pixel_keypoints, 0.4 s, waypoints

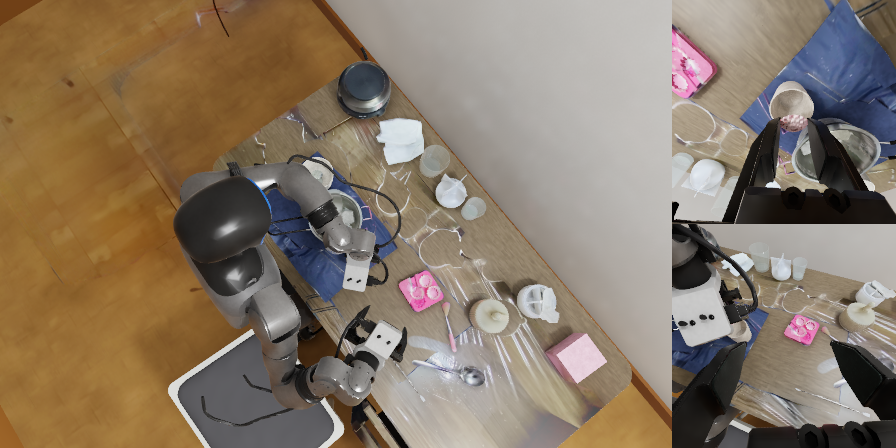R 102 200 956, 41 -57 71, 85 52 -8, 82. L 50 76 1093, -1 23 97, -98 -17 3, 26. Camera 1182, 0 -21 -98

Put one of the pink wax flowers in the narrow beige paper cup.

R528712500528624500570663500 L524536532515546529529550529
